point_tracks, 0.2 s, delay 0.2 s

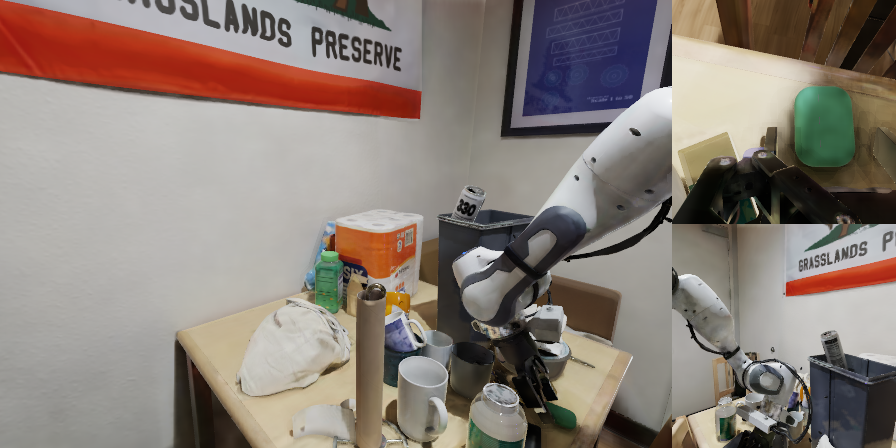R 430 372 653, 43 89 -17, -61 14 -78, 73. Camera 511, 1 -98 -21
0: (518.8, 352.0, 0.673)
1: (552.3, 396.1, 0.689)
2: (547.9, 423.3, 0.617)

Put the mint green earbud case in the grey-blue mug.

0: (518.6, 351.2, 0.673)
1: (553.5, 394.8, 0.687)
2: (548.6, 422.4, 0.616)
